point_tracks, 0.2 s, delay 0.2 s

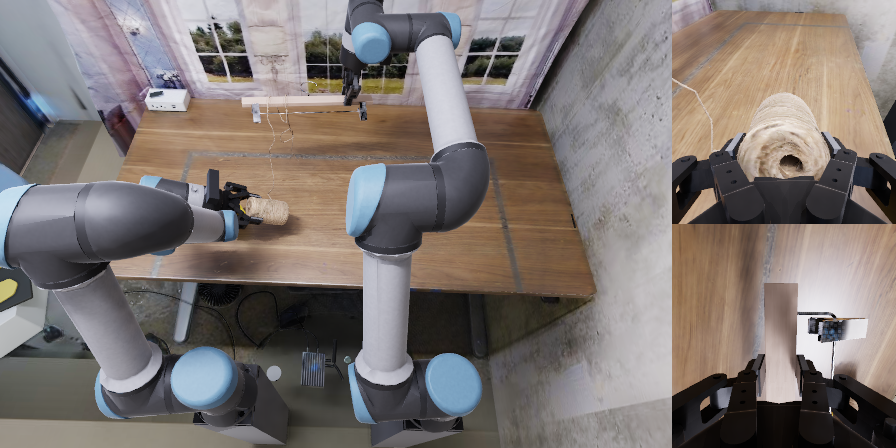R 30 -349 1103, -13 53 84, 15 85 -51, 27. L -221 -41 1141, 85 15 50, 15 85 -50, 64. Camera 1080, 1 -52 -86
0: (354.9, 56.9, 1.002)
1: (345.8, 89.5, 1.115)
2: (348.7, 101.5, 1.091)
10: (214.6, 202.0, 1.081)
11: (258.1, 222.2, 1.120)
12: (256.6, 197.3, 1.163)

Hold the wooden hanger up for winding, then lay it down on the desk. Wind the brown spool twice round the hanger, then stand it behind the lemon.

0: (354.8, 56.9, 1.002)
1: (346.6, 92.9, 1.108)
2: (347.8, 98.0, 1.098)
10: (214.7, 206.7, 1.088)
11: (257.7, 220.4, 1.136)
12: (256.9, 207.4, 1.159)
